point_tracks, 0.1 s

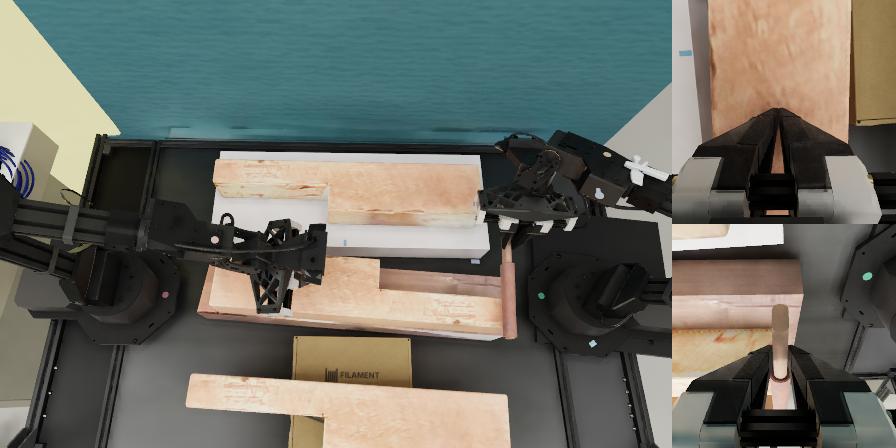R 300 30 775, -2 66 75, 100 8 -5, 11. L -52 96 770, 49 35 80, -7 93 -36, 0. Camera 915, 0 -35 -94
0: (533.0, 192.3, 0.685)
1: (500.0, 240.8, 0.776)
2: (517.9, 242.1, 0.774)
10: (262.7, 260.2, 0.674)
11: (305.5, 285.6, 0.766)
12: (306.7, 274.3, 0.774)

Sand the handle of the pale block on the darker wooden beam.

0: (518.1, 192.3, 0.680)
1: (488.9, 239.5, 0.773)
2: (500.5, 240.4, 0.772)
10: (262.4, 261.9, 0.682)
11: (302.8, 286.9, 0.776)
12: (303.9, 275.7, 0.783)
